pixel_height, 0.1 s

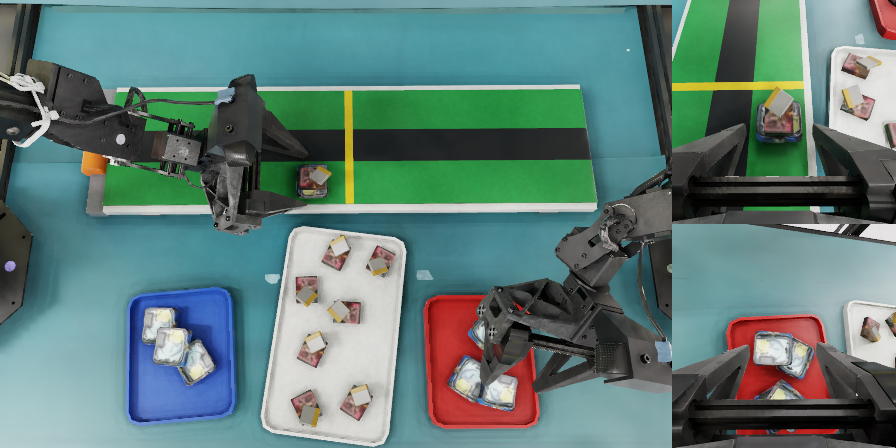R 187 616 10, -35 69 -64, -93 -34 14, 57. L -48 638 246, 80 60 1, 1 0 -100, 60. Camera 685, 0 96 28, 100 0 0

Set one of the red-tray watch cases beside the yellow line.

R514380063498501500501 L283173080501504500501
